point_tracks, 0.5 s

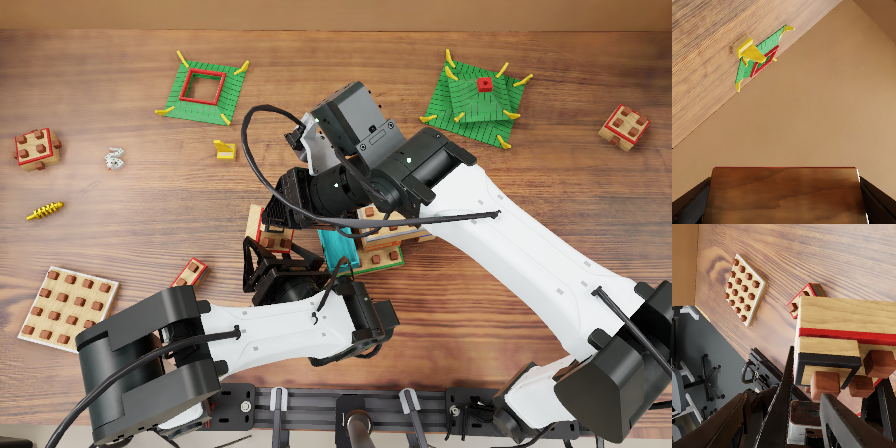R -73 -9 647, -73 29 63, 66 3 75, 33. L -100 32 719, -49 -67 55, -70 -6 -71, 63. Camera 837, -1 -36 -93
0: (347.8, 187.2, 0.571)
1: (264.9, 216.7, 0.627)
2: (294.9, 218.3, 0.666)
10: (305.3, 309.0, 0.653)
11: (244.1, 245.1, 0.690)
12: (289.6, 247.0, 0.749)

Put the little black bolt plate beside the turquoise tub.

0: (345.2, 192.8, 0.592)
1: (268.2, 221.9, 0.652)
2: (298.3, 224.5, 0.690)
10: (305.3, 309.0, 0.653)
11: (255.9, 245.6, 0.704)
12: (279.2, 246.5, 0.734)
